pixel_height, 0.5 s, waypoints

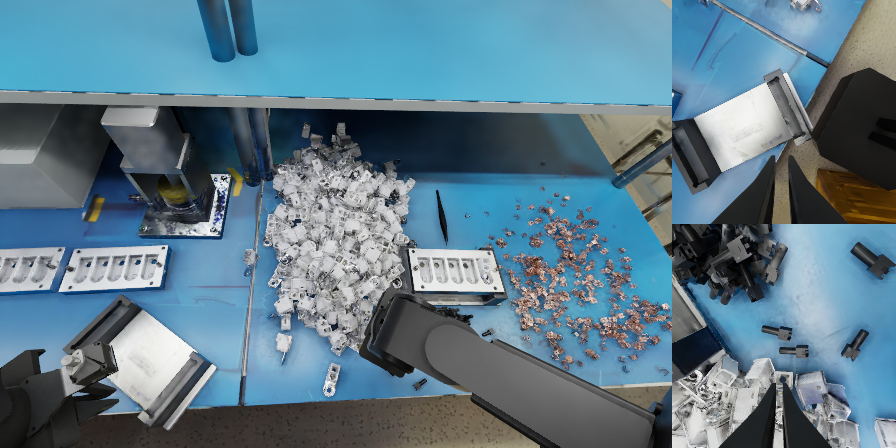R 123 514 109, 9 97 23, -43 24 -87, 5. L -228 421 6, 31 93 20, 52 1 -85, 10. Camera 553, 7 86 51, 100 -8 0

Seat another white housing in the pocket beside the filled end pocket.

R395332043500500500499 L072404136498512502499
